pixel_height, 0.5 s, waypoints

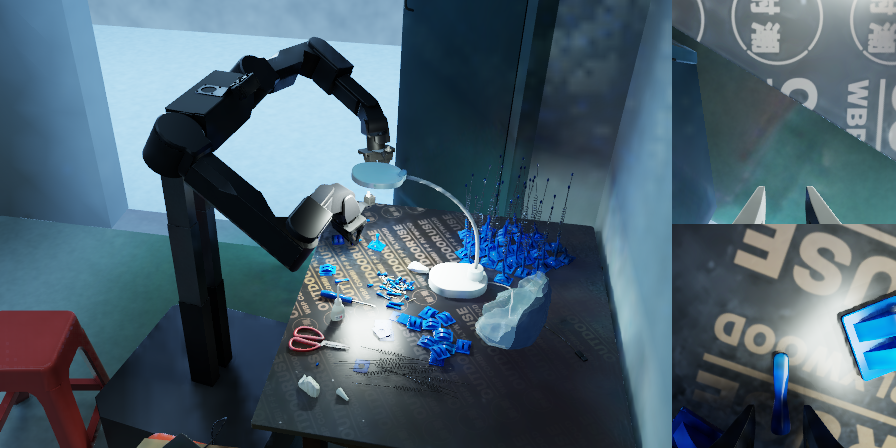R 48 1186 1655, 21 96 17, 64 -1 -77, 24. L 133 1132 1919, 9 96 -25, -94 0 -34, 20. Camera 1204, 0 56 83, 100 0 0

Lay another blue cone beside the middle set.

R352235035500501500501 L378177072500500500501
